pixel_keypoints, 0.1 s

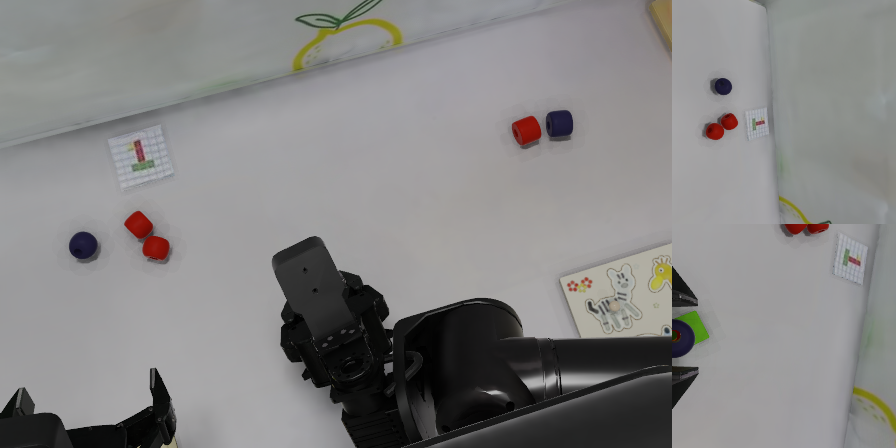R -15 75 865, -21 -34 91, 90 -43 5, 46. L -215 133 743, -11 -66 74, 99 -14 3, 107. Camera 928, 0 -19 -98

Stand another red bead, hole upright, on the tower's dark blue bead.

R520698474460637477521590478
